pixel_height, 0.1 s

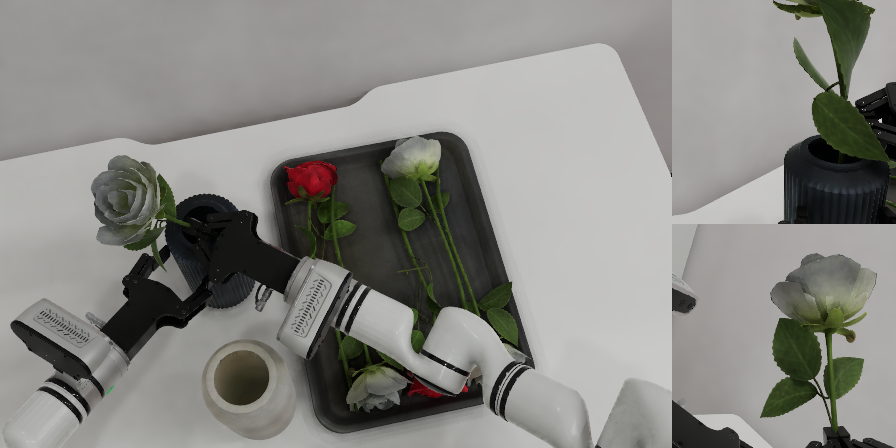R -165 815 327, -88 2 47, 44 -33 84, 3. L -186 882 297, 48 34 81, 86 0 -51, 60. Camera 1039, 0 93 38, 100 0 0

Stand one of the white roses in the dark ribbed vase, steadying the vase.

R193228222500500500497 L184271157500500500500
